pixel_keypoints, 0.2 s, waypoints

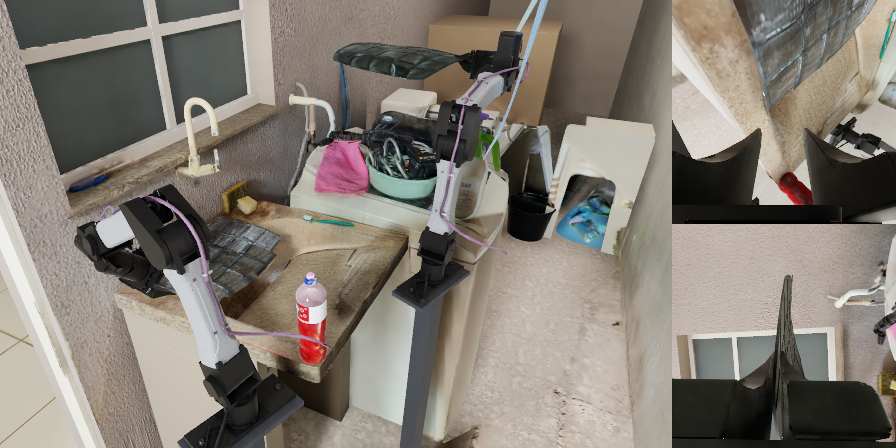R 368 -494 1408, -33 -49 81, -11 87 48, 3. L -388 141 1137, 29 29 91, 44 -89 15, 43. Camera 795, 0 -86 -51

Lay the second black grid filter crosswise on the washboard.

R636261480611243480610250477 L306573500347568500332607500
